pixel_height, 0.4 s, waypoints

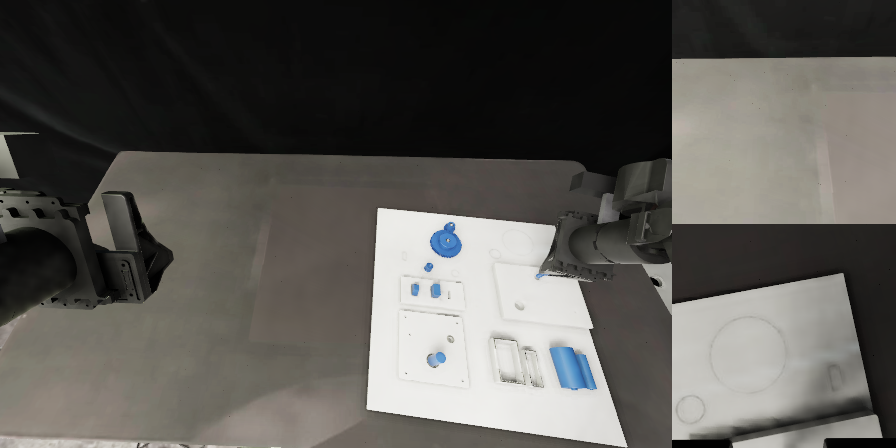R 383 480 194, 13 91 40, 95 0 -31, 10. L -232 297 135, 4 62 78, 100 -1 -4, 74. Camera 533, 0 85 52, 100 0 0

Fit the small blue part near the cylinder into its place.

R493311075487461500490 L133259236500500500500
